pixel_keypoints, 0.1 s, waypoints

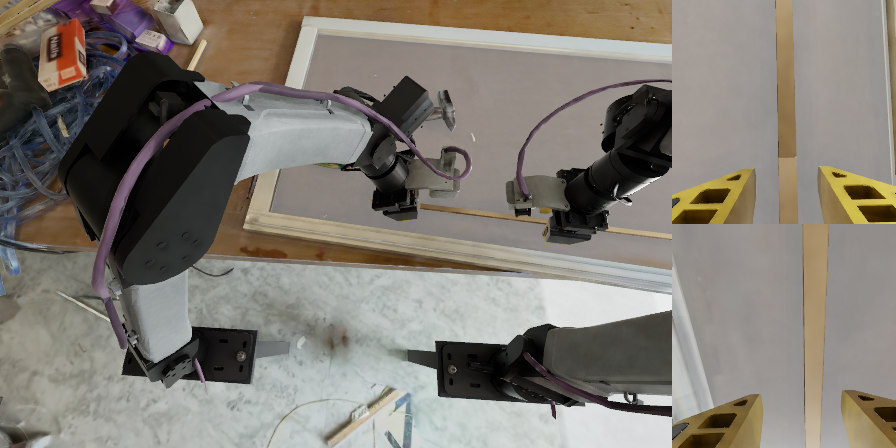R 366 -5 545, 3 39 92, 14 -91 38, 40. L 138 -39 576, 54 40 74, -15 91 -39, 31. Camera 545, -4 -35 -93

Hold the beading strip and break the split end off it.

R759442503710518503707466504 L539411484571484482573442483
